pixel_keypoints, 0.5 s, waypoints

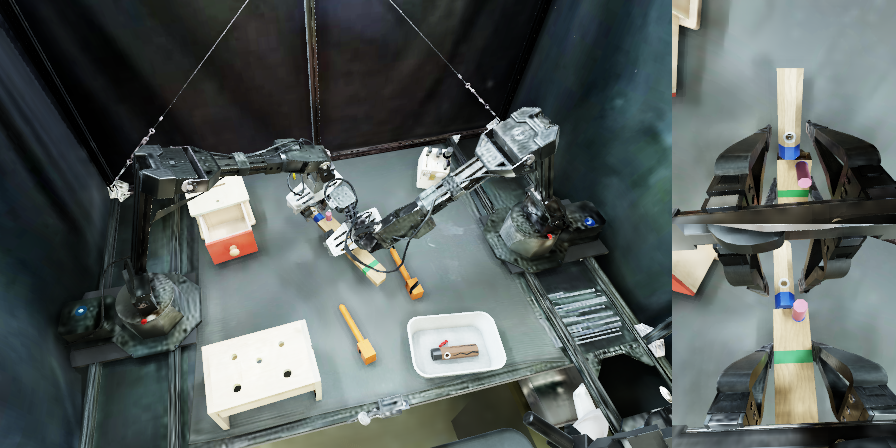R 0 18 1043, -45 -4 89, 78 -51 37, 41. L -58 -28 1081, -12 48 87, 75 -53 40, 39. Camera 905, -1 -61 -79

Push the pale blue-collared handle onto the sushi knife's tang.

R524515499493518502507505496 L475429482482460485462479482
